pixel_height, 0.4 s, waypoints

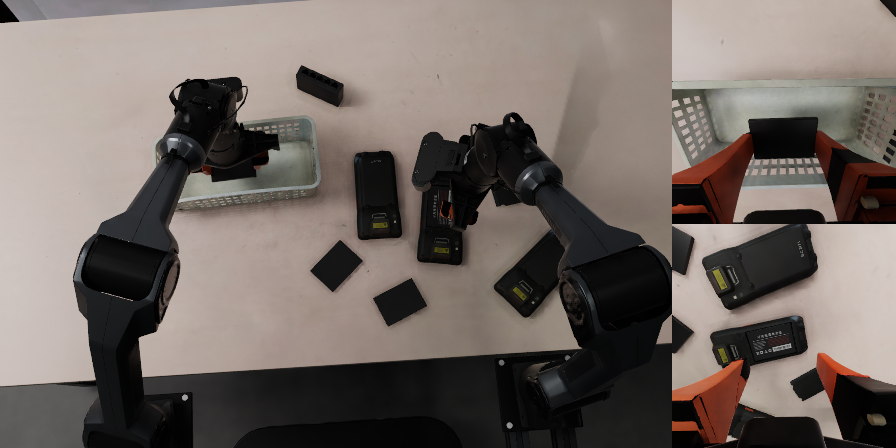R 192 1024 339, -9 99 8, 28 -5 96, 81. L -167 1030 382, 0 100 2, 99 -1 12, 72. Camera 1105, 0 96 26, 100 0 0

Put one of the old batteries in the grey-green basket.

R494174059489578498499 L239174016498501500481
